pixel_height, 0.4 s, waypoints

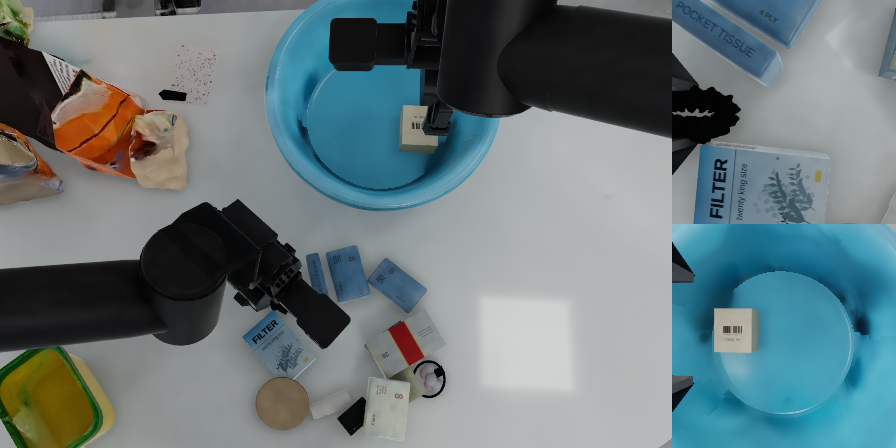R 122 667 377, 2 98 19, 5 -19 98, 70. L -89 829 169, 0 100 0, -68 0 -74, 33. Camera 848, 0 95 30, 100 0 0

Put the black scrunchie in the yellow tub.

R435097180500500500502 L243294072500483501494
